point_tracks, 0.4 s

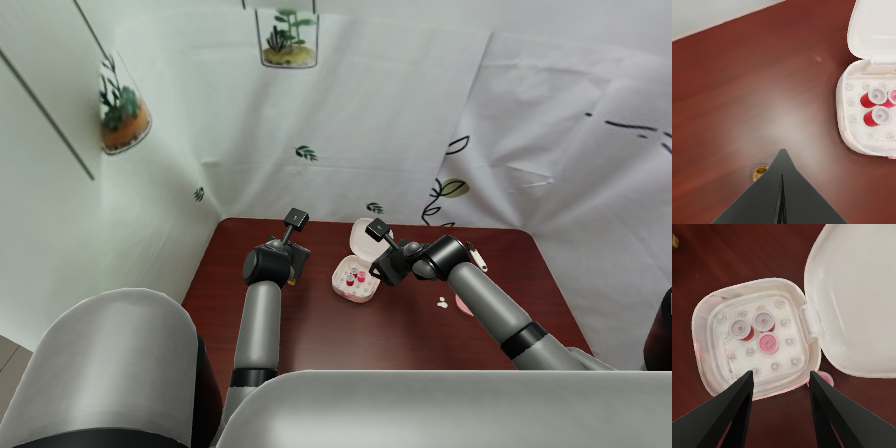R 105 109 752, -44 28 85, 68 -52 52, 40. L -89 83 742, 31 12 94, 88 34 -34, 0. Base. Camera 697, 0 -69 -72
0: (409.2, 259.0, 0.650)
1: (370.5, 274.8, 0.737)
2: (385.1, 260.6, 0.768)
10: (275.3, 256.9, 0.629)
11: (303.3, 259.2, 0.739)
12: (296.5, 256.2, 0.746)
base: (0.000, 0.000, 0.000)

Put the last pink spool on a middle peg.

0: (429.8, 253.0, 0.665)
1: (388.8, 275.8, 0.738)
2: (397.4, 258.6, 0.775)
10: (275.4, 256.9, 0.629)
11: (303.4, 259.2, 0.739)
12: (296.6, 256.2, 0.746)
